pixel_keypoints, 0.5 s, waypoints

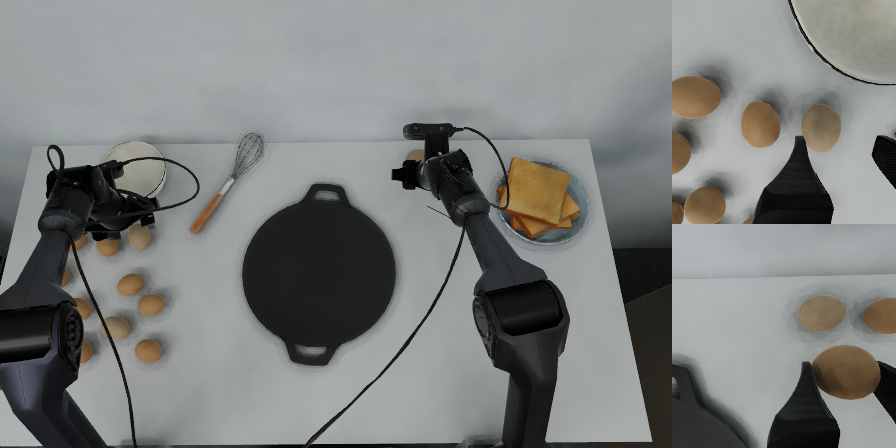R 175 -96 1019, 2 -7 100, 100 0 -2, 50. L -383 5 989, 1 29 96, 95 -31 8, 59. Camera 985, -1 -36 -93

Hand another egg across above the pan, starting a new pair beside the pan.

R598437527571438524604437524 L276481527323503524281523522
